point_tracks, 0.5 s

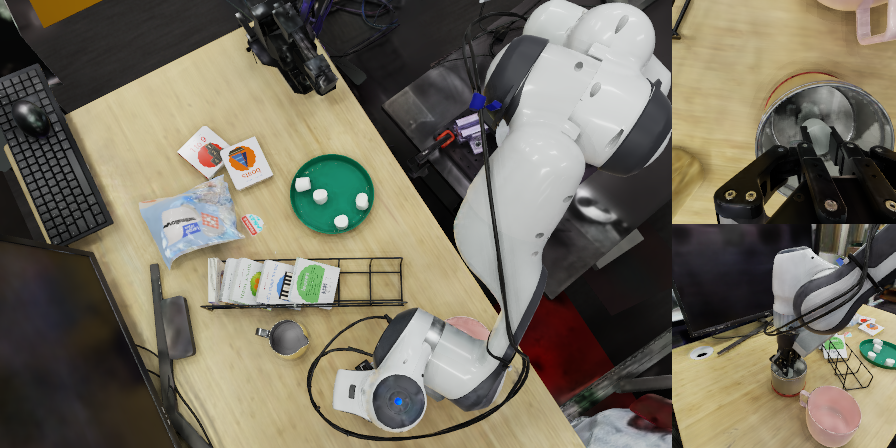R 83 324 1057, 0 26 96, 58 78 -22, 22. Camera 1168, 0 -26 -96
0: (384.6, 395.1, 0.942)
1: (372.9, 383.6, 1.062)
2: (386.0, 402.2, 1.053)

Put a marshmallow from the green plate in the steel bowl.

0: (385.9, 393.8, 0.944)
1: (374.0, 382.3, 1.064)
2: (387.3, 401.2, 1.055)
